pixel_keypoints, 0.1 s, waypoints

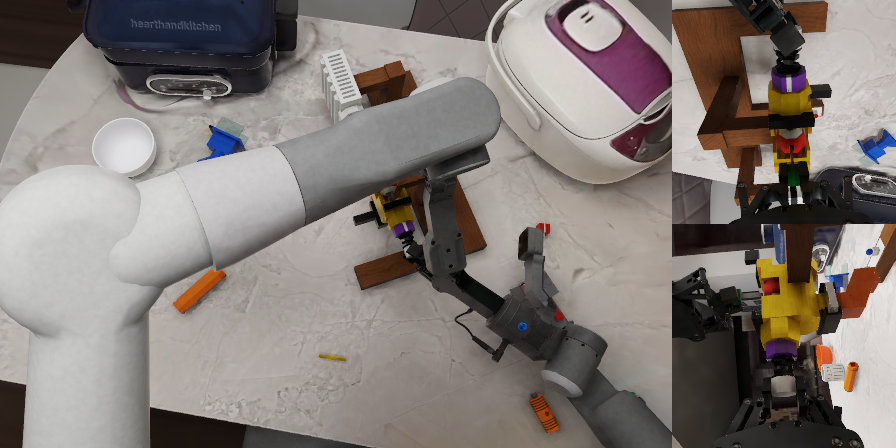R 117 46 788, -81 -56 16, -4 33 94, 22. L 79 -73 766, -9 7 99, -94 31 -11, 10. Camera 949, 0 -31 -95

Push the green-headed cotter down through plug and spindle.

R650618499581544513578550487 L573403512547428511560423509
